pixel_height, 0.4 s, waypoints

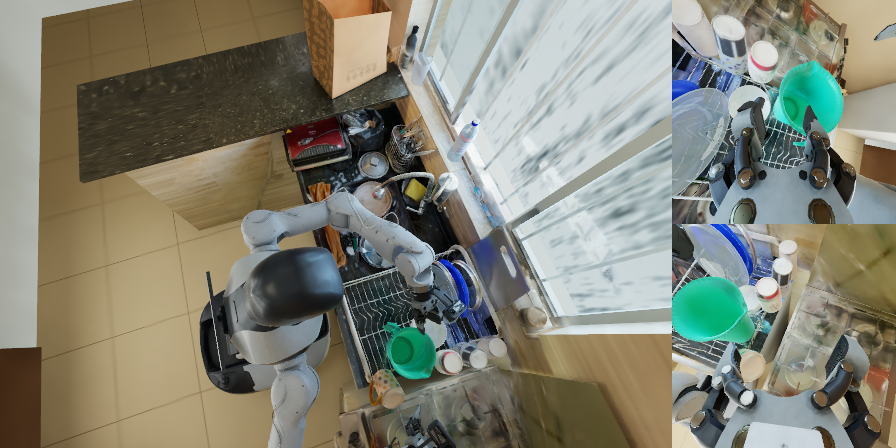R 284 1057 -239, 65 58 50, 62 -2 -78, 121. L 294 1077 31, 25 62 -74, -75 -36 -56, 49. Camera 1361, 0 94 33, 100 0 0

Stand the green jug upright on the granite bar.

L427339219501500500499
